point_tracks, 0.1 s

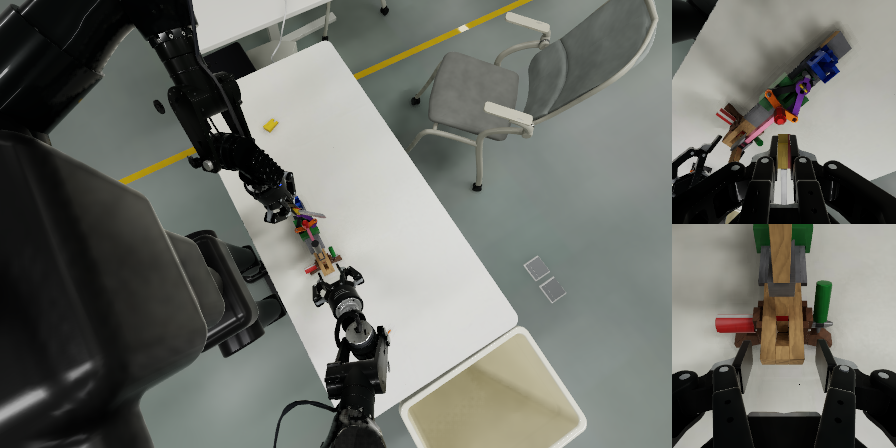R -18 137 761, -30 -38 88, 89 -44 11, 53. L -112 -37 683, 25 34 91, 27 -92 27, 13. Camera 846, 0 -23 -97
0: (343.1, 298.3, 0.656)
1: (318.0, 278.1, 0.757)
2: (341.0, 266.2, 0.765)
10: (269.8, 187.8, 0.574)
11: (294.2, 203.7, 0.687)
12: (290.1, 215.5, 0.678)

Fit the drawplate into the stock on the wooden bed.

0: (341.7, 296.9, 0.662)
1: (316.9, 277.0, 0.763)
2: (339.9, 265.1, 0.771)
10: (259.4, 190.5, 0.594)
11: (282.4, 208.9, 0.706)
12: (280.7, 215.8, 0.699)
